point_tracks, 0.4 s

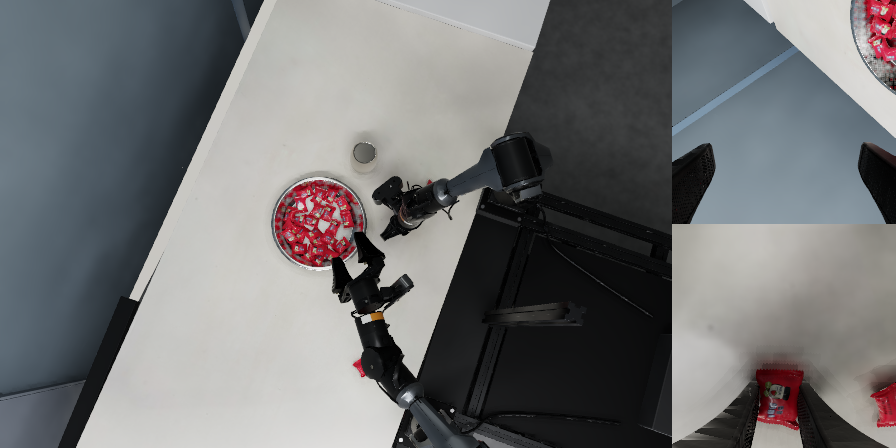R 174 -5 1472, 2 17 99, 79 -61 9, 26. L 27 55 1217, -33 -85 42, -42 53 74, 99. Camera 1463, 0 -17 -98
0: (411.3, 212.8, 1.354)
1: (398.9, 227.5, 1.470)
2: (413.3, 216.2, 1.474)
10: (369.6, 303.9, 1.166)
11: (337.0, 264.9, 1.261)
12: (362.2, 236.2, 1.173)

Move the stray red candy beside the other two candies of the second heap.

0: (416.7, 188.6, 1.347)
1: (408.0, 202.0, 1.464)
2: (414.3, 197.1, 1.466)
10: (369.6, 303.8, 1.166)
11: (336.9, 264.9, 1.261)
12: (362.4, 236.0, 1.173)
